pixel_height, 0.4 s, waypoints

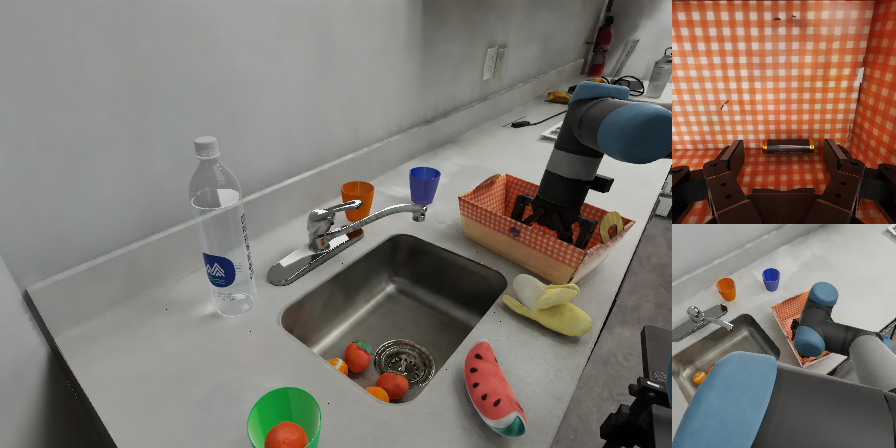R 377 421 601, -15 98 -11, 57 -1 -82, 69. Camera 457, -1 51 86, 100 1 0

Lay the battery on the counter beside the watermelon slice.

R543253038500500500500
